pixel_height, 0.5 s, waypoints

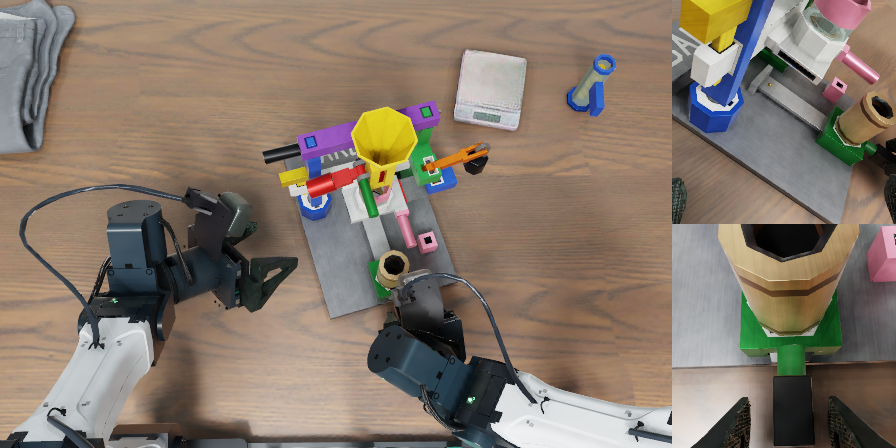R 93 881 172, -20 74 64, 96 2 27, 36. L -87 806 248, 77 46 44, 63 -41 -66, 90. Camera 925, 0 95 33, 100 0 0

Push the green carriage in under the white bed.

R406317036498498497499 L269246119500500500501
